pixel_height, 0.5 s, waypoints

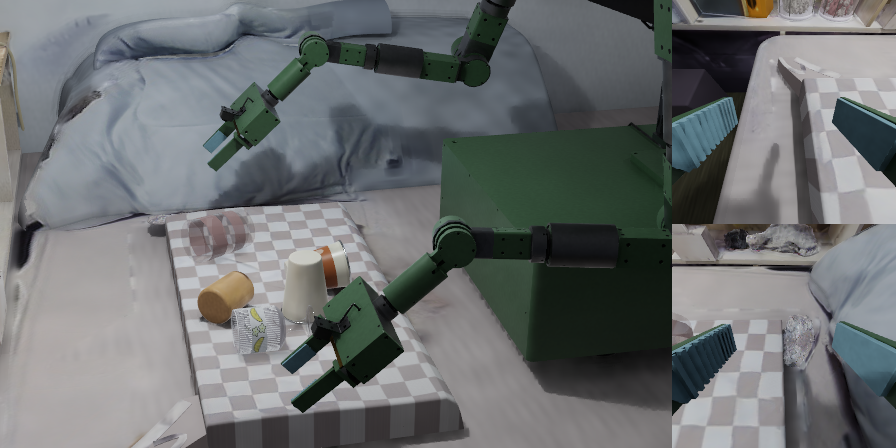R -242 785 2060, -72 69 -13, -20 -3 98, 86. L -51 824 1291, -75 65 -13, -19 -2 98, 86. Base. Camera 912, 0 41 91, 100 0 0

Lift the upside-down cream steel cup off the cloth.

R214154127500500500500 L298382088500500500500 B525504500
